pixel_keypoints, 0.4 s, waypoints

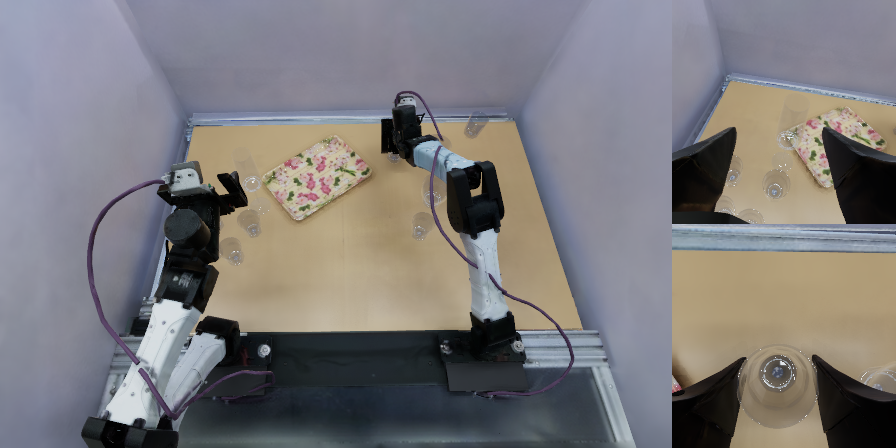R 191 -257 1151, 0 -43 90, 100 -4 -2, 61. L -258 -96 771, -13 -89 44, 98 -17 -6, 83. Camera 948, -1 -48 -88

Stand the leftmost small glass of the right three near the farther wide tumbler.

R566399471542385473575383476 L396493535435441565395435572
